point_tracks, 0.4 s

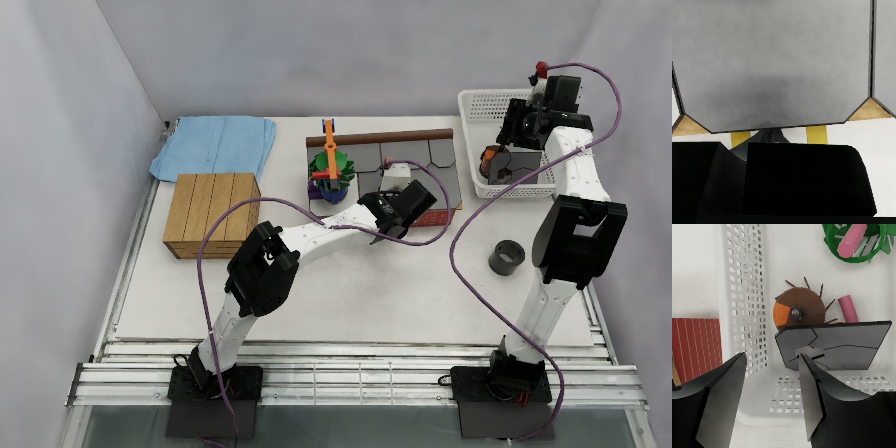R 422 -208 1008, -3 -28 96, 99 14 8, 44. L 116 -16 1005, 2 -29 96, 100 6 -1, 0. Camera 958, -4 -51 -86
0: (534.0, 143.0, 0.893)
1: (497.0, 136.4, 1.006)
2: (522.3, 140.6, 1.011)
10: (388.6, 232.8, 0.890)
11: (387.9, 217.7, 1.005)
12: (379.6, 217.2, 1.005)

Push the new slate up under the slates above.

0: (531.2, 162.4, 0.864)
1: (486.1, 150.1, 0.966)
2: (511.4, 146.6, 0.976)
10: (390.5, 237.0, 0.835)
11: (389.0, 218.9, 0.949)
12: (380.4, 217.6, 0.948)
